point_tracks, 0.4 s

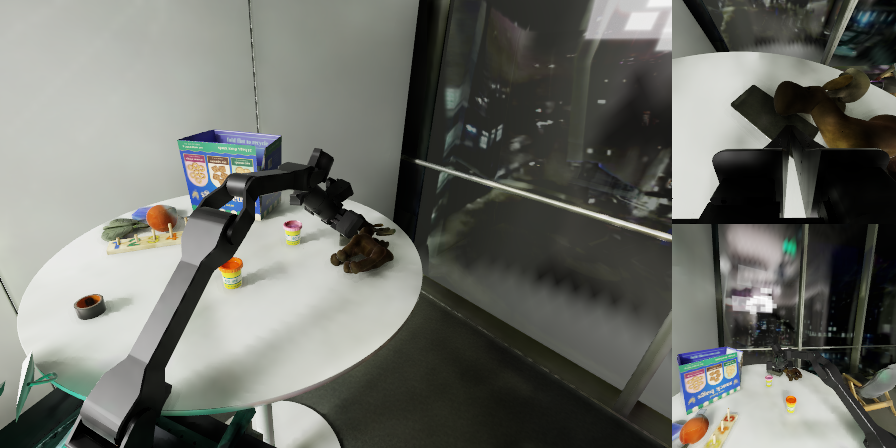R 27 6 898, 54 46 71, 60 38 -70, 0. Camera 452, 4 -90 -44
0: (320.9, 204.2, 0.813)
1: (343.8, 224.9, 0.905)
2: (348.5, 227.8, 0.891)

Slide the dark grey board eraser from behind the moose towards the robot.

0: (321.8, 206.1, 0.818)
1: (344.1, 226.9, 0.910)
2: (348.7, 229.7, 0.896)
